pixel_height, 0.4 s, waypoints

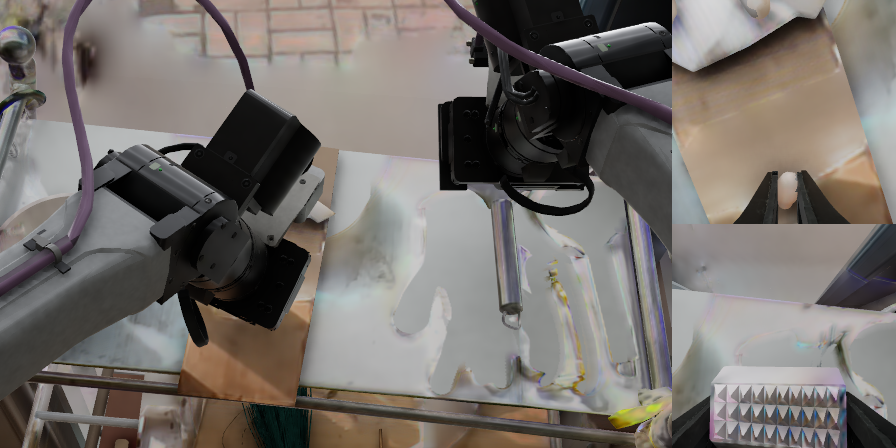R 171 612 489, -1 89 46, 100 -1 4, 60. L -24 681 405, 18 91 37, 90 0 -44, 9. Camera 714, 5 82 56, 100 -6 0

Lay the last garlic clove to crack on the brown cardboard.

R493161102500500500480 L254288025498499501523
